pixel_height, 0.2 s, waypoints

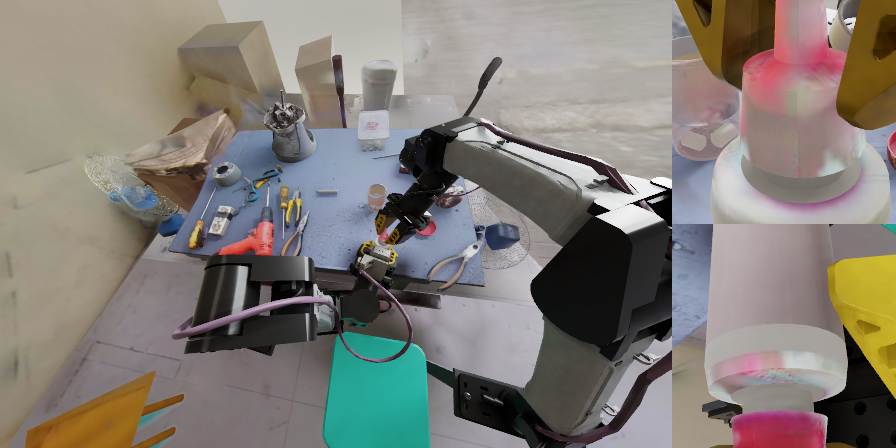R 67 435 203, -56 75 -34, 52 0 -85, 24. L 59 489 193, 41 7 91, 91 0 -41, 40. Camera 568, -10 87 48, 99 12 0

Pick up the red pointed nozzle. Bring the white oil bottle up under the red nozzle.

R386235134501500500488 L381248078500499500489
